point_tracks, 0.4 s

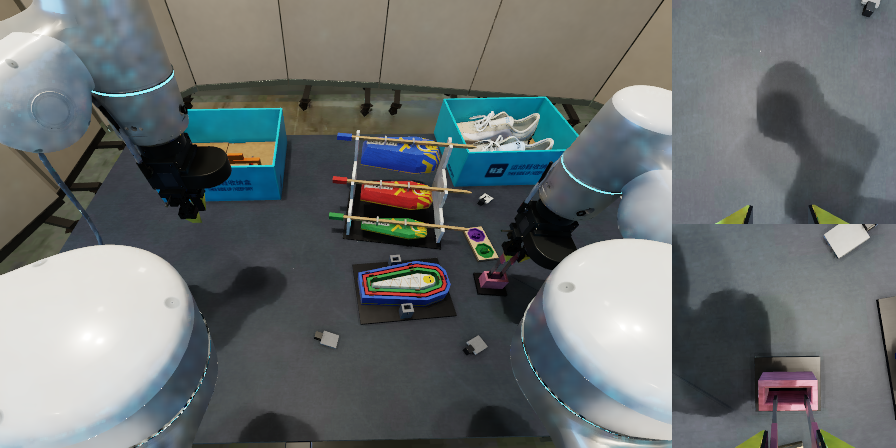R 396 70 697, 0 61 79, -100 -5 4, 26. L -272 -21 604, 0 62 79, 2 79 -62, 30. Camera 736, 0 -61 -79
0: (539.8, 222.4, 0.602)
1: (522.5, 255.8, 0.696)
2: (501.6, 254.7, 0.698)
10: (170.2, 166.0, 0.509)
11: (193.0, 223.1, 0.588)
12: (199.7, 203.5, 0.619)

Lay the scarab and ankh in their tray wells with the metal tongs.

0: (532.3, 232.5, 0.627)
1: (516.7, 263.9, 0.720)
2: (496.9, 262.8, 0.722)
10: (170.4, 166.0, 0.509)
11: (193.0, 223.1, 0.588)
12: (199.7, 203.4, 0.619)
